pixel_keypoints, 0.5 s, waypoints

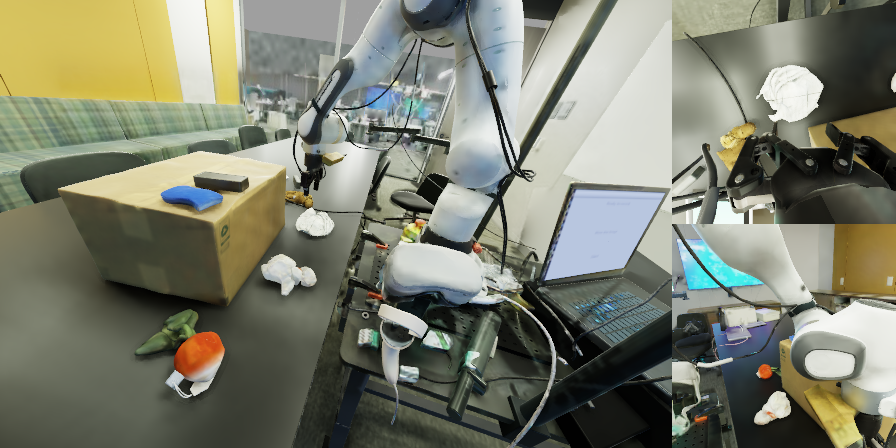R -107 -133 917, -14 87 48, -37 40 -84, 85. Camera 512, 15 -86 -49

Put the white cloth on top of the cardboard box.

R479422550482455551469467547
